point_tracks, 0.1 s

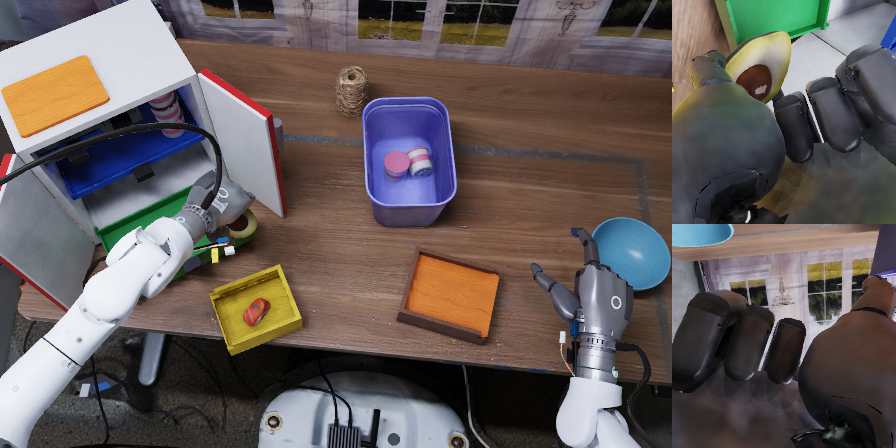R 382 56 1035, -23 -45 86, -73 67 15, 76, tips -67 -120 237, -65 -209 236, -22 -139 132, -6 -145 127, 10 -152 120. L -188 -1 1100, -18 28 94, 27 -91 32, 54, tips -58 138 223, -60 206 224, -24 151 121, -4 154 117, 18 153 117. Camera 1118, 0 -45 -90
0: (600.0, 294.4, 0.931)
1: (579.5, 237.7, 1.028)
2: (535.8, 274.6, 1.042)
3: (-0.067, -0.120, 0.237)
4: (-0.065, -0.209, 0.236)
5: (-0.022, -0.139, 0.132)
6: (-0.006, -0.145, 0.127)
7: (0.010, -0.152, 0.120)
10: (235.1, 203.3, 0.987)
11: (240.0, 205.5, 1.112)
12: (226.9, 242.4, 1.088)
13: (-0.058, 0.138, 0.223)
14: (-0.060, 0.206, 0.224)
15: (-0.024, 0.151, 0.121)
16: (-0.004, 0.154, 0.117)
17: (0.018, 0.153, 0.117)

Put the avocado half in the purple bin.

0: (600.1, 294.4, 0.931)
1: (579.9, 237.4, 1.028)
2: (535.6, 274.7, 1.042)
3: (-0.067, -0.121, 0.237)
10: (252.5, 201.0, 0.984)
11: (252.8, 213.7, 1.102)
12: (247.3, 229.1, 1.092)
